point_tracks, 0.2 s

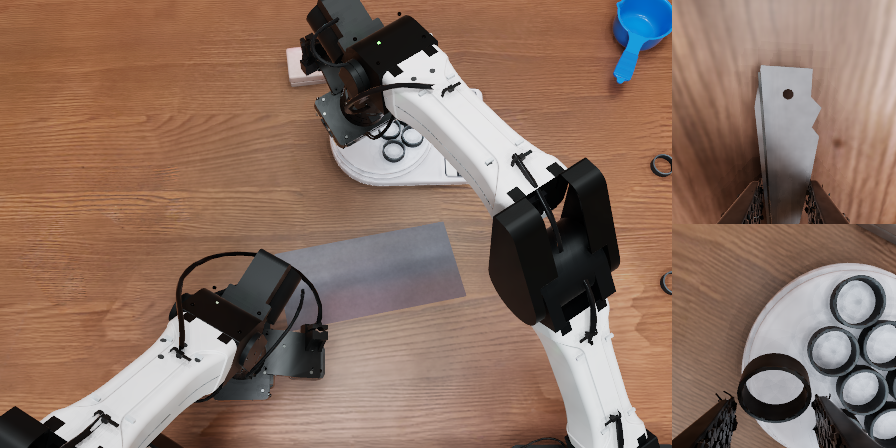R 20 -136 909, -13 12 98, 84 -51 18, 30. L -109 183 875, 1 33 94, 2 94 -33, 17. Camera 901, -1 -33 -94
0: (367.3, 96.0, 0.791)
1: (335.4, 132.1, 0.904)
2: (366.9, 114.0, 0.913)
10: (238.0, 350.8, 0.762)
11: (251.4, 380.0, 0.868)
12: (252.0, 350.9, 0.881)

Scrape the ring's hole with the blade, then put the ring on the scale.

0: (367.7, 97.0, 0.793)
1: (346.4, 127.4, 0.909)
2: (358.8, 120.2, 0.913)
10: (237.3, 351.8, 0.762)
11: (250.9, 374.3, 0.872)
12: (251.2, 358.6, 0.879)
